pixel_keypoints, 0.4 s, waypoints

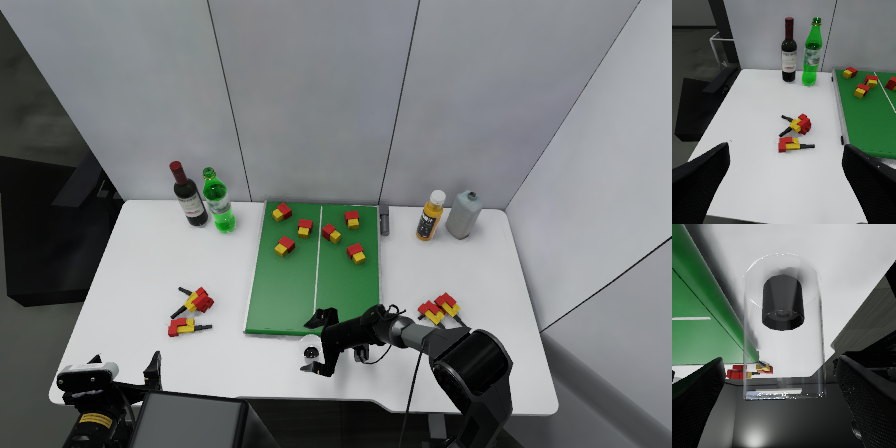R -62 286 948, -69 39 61, -5 81 -58, 93. L -380 249 737, -10 -45 89, 100 -4 9, 99. Camera 1027, 3 -57 -82

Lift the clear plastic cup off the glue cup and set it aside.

R510668503476652500472719504
